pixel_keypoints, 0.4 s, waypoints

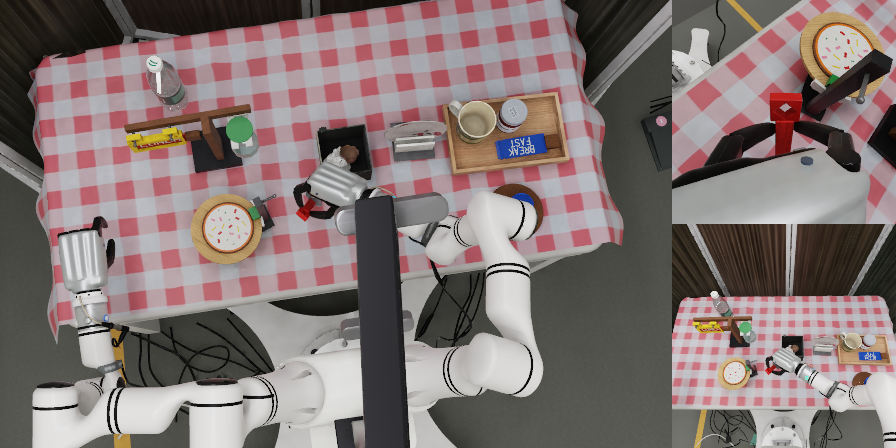R -61 -28 1717, -54 50 68, -75 -65 -12, 16, tips 2 80 127, 4 120 133, -8 89 82, -26 88 79, -46 93 78. L -441 20 1618, 17 -41 90, -21 -90 -37, 24, tips -3 72 131, -1 119 138, 9 85 83, 27 86 78, 45 93 75. Camera 1814, 0 -17 -99

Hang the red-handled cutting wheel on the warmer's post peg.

R503412516461466496456454499i500500500m500500500l500500500 L246557500270498499277532501t500500500l500500500
